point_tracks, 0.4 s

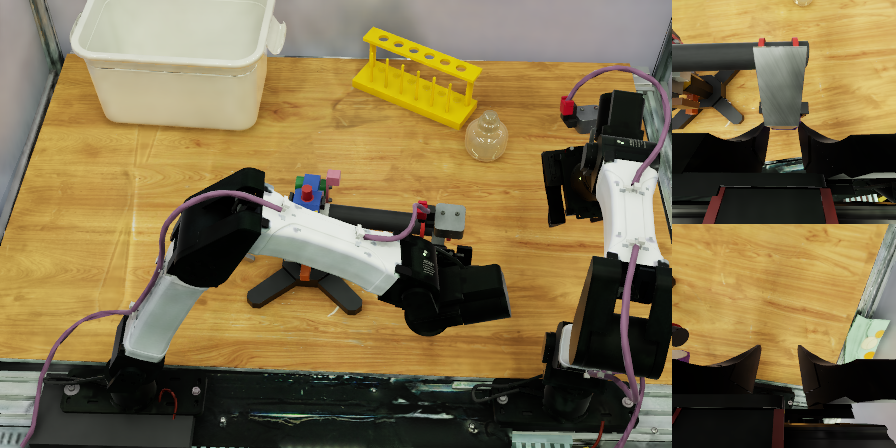R 349 -16 1375, -8 10 99, 99 -11 9, 55. L 139 89 1345, 15 -30 94, 99 11 -12, 43. Camera 1199, 0 -64 -77
0: (602.1, 203.5, 1.256)
1: (548.2, 216.1, 1.372)
2: (597.4, 210.3, 1.378)
10: (428.0, 318.6, 1.231)
11: (454.8, 288.5, 1.341)
12: (410.9, 283.2, 1.348)

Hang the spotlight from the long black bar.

0: (602.2, 203.5, 1.256)
1: (548.0, 216.2, 1.372)
2: (597.6, 210.4, 1.379)
10: (428.2, 321.6, 1.263)
11: (437.2, 285.7, 1.374)
12: (423.6, 284.5, 1.375)
